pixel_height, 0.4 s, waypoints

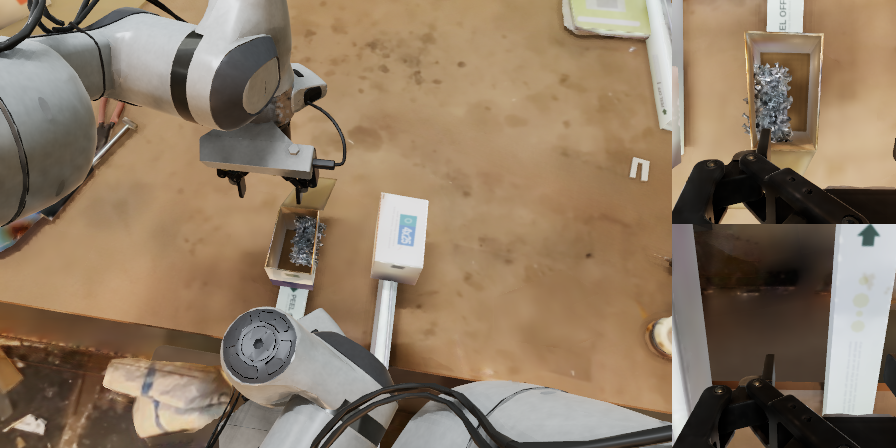R -68 769 87, 0 100 0, -99 0 15, 80. L -103 654 361, -3 97 -24, -99 0 13, 87. Camera 851, 0 90 43, 100 0 0

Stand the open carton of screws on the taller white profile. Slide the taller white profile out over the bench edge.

R292388082500500500499 L271198196500500500501
